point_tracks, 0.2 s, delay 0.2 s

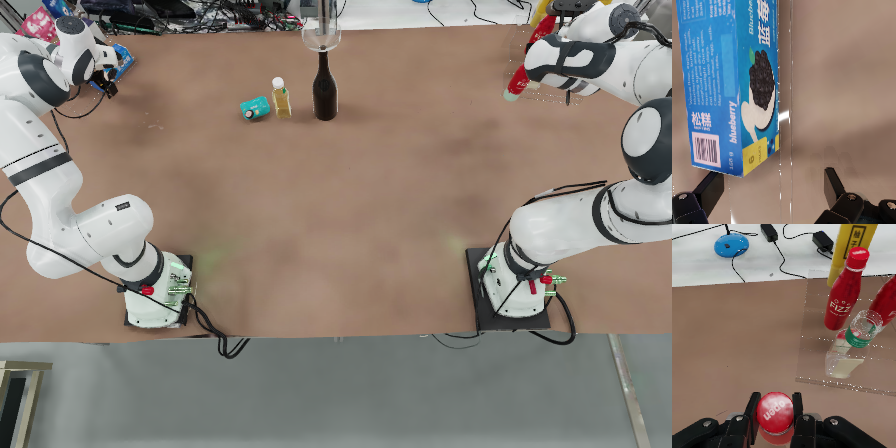R 581 -490 1119, 0 -23 97, 100 0 -1, 31. L -860 -490 1402, -33 19 92, 83 52 19, 85. Camera 1158, -1 -37 -93
0: (559.5, 46.1, 1.002)
1: (527.6, 55.3, 1.119)
2: (545.1, 55.2, 1.119)
10: (91.1, 70.6, 1.291)
11: (113.1, 97.5, 1.412)
12: (85.8, 80.5, 1.392)

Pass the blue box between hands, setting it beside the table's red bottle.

0: (537.9, 48.2, 1.005)
1: (513.4, 57.1, 1.122)
2: (520.3, 57.0, 1.122)
10: (95.5, 71.6, 1.294)
11: (117.4, 98.2, 1.415)
12: (90.2, 81.3, 1.396)
